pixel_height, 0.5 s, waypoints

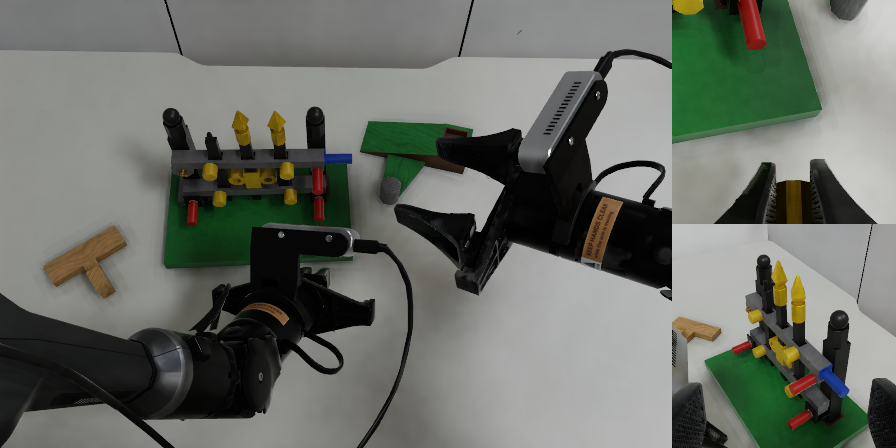R 82 465 287, -83 29 48, 50 0 86, 69. L -23 633 266, 29 69 66, 96 -22 -19, 13. Camera 700, 0 89 47, 100 0 0

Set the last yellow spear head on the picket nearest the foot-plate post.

R431181235500500500501 L257275099463453454487
